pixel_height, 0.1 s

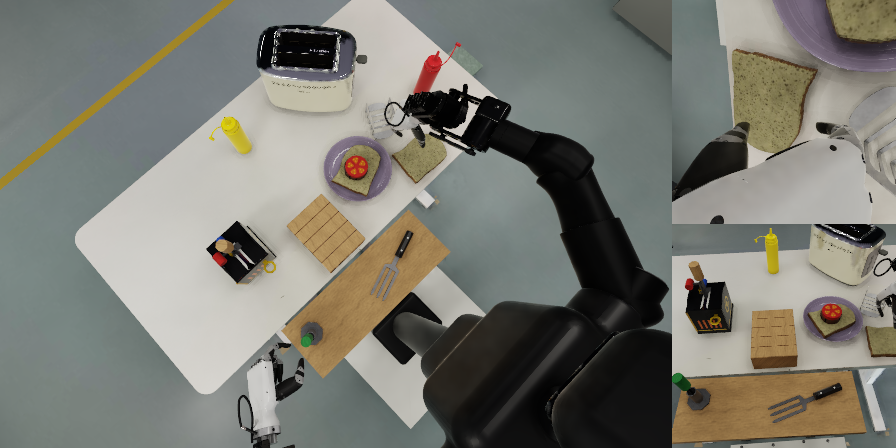R 208 893 401, 30 92 -27, -69 40 61, 65, tips -21 102 188, -19 182 201, -34 117 152, -55 123 145, -76 129 139. L -97 815 -153, 63 50 60, -69 0 73, 35, tips 20 129 171, 22 199 183, 30 145 130, 52 150 125, 74 154 119. Camera 953, 0 98 18, 100 0 0

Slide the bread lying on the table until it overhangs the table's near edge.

R414146039500500499507i500500500 L294353138500500500507t500500500i500500500l500500500
